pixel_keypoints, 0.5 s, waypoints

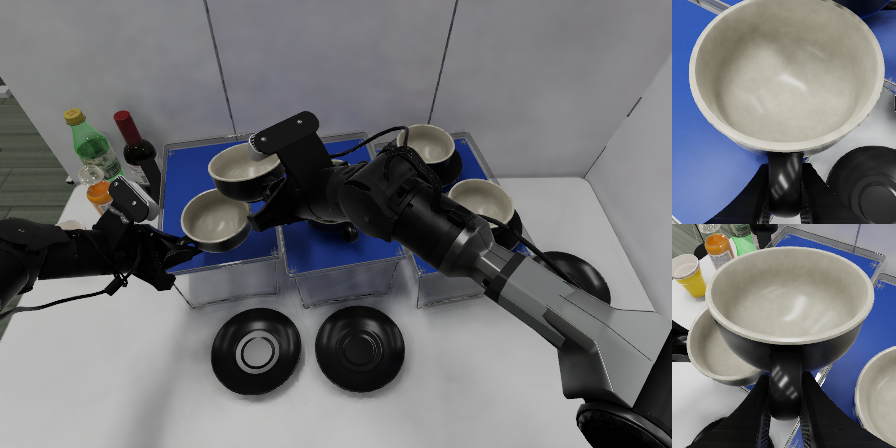R -79 -41 573, -57 -5 82, 73 -49 47, 15. L -230 38 640, 52 3 85, 70 57 -44, 15. Camera 732, 0 -61 -79

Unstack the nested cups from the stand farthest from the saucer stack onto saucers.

R564653535495592516506582504 L300682408377640439366629426
